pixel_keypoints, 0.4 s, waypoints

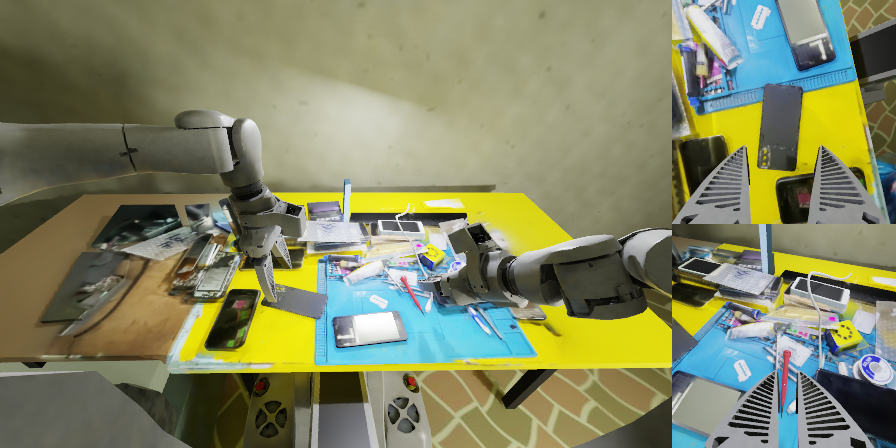R 211 135 627, -24 23 94, 93 -22 29, 23. L -134 133 642, 11 81 58, -18 59 -79, 92. Base. Camera 575, 1 -79 -61

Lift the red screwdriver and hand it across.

R617603529577604526594596526 L449540522445624522464568525 B500500499
